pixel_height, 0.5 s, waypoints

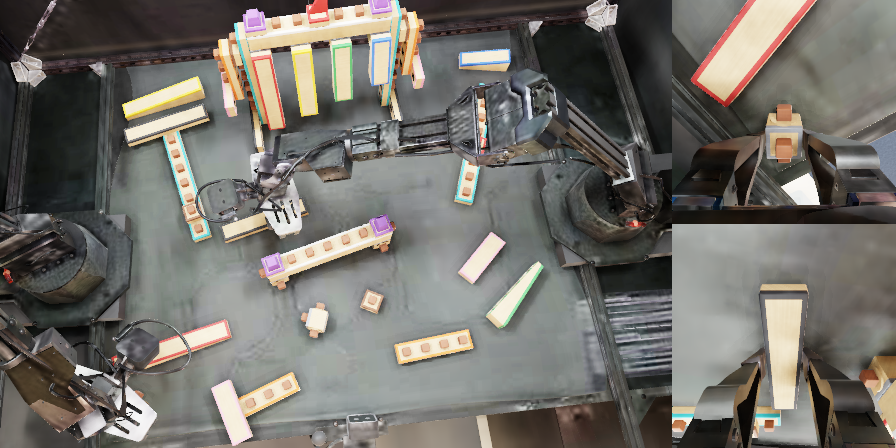R -129 895 323, -24 97 -9, 34 0 -94, 31. L -348 886 -9, -1 100 -1, 88 0 -47, 31. Camera 910, -1 95 32, 100 1 0

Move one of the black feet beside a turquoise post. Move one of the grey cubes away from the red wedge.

R275206054500504500469 L123403058500496500469
